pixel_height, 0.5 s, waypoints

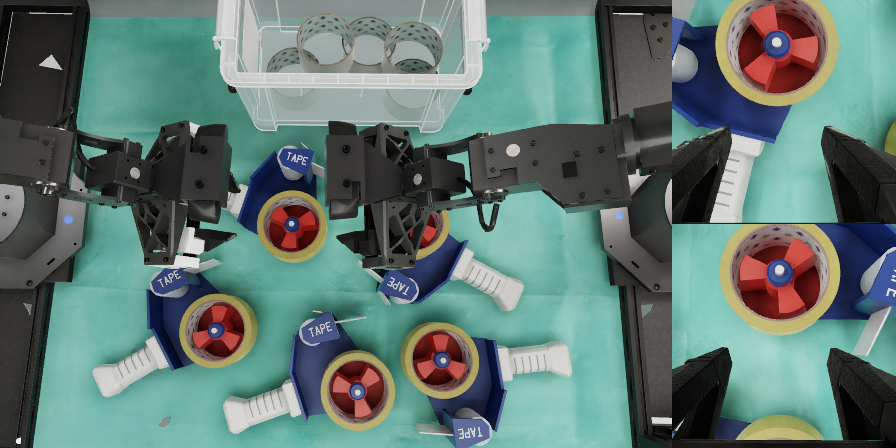R 5 553 120, -60 80 -1, -1 0 100, 50. L -130 551 120, 52 85 -3, -5 0 -100, 49. Camera 687, -1 98 19, 100 1 0

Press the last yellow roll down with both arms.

R400205161500500498514 L169204162500500503515
